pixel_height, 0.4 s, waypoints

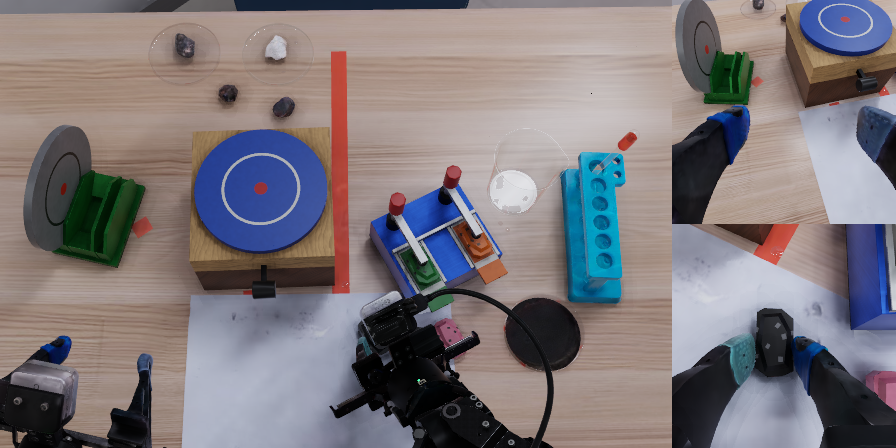R 45 885 211, -32 72 62, 89 -1 46, 24. L -203 711 157, 20 38 90, 98 0 -22, 66. Camera 901, 0 93 36, 100 0 0

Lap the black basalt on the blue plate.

R379340030500499500521 L114285204496495459464
